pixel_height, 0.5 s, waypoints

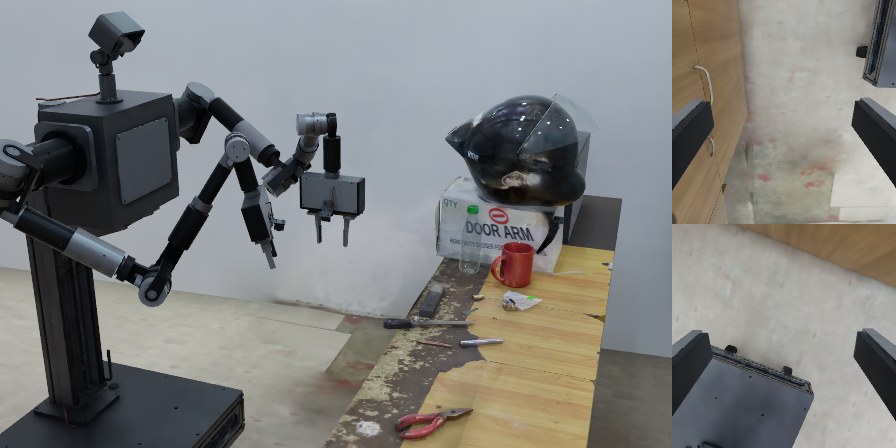R -152 726 1754, 26 97 1, 2 1 -100, 61. L -9 706 1820, 0 100 0, -94 0 34, 61. Base. Camera 857, 0 34 94, 100 0 0

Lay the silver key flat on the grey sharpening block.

R273258130500500500499 L333240152500500500498 B524500500
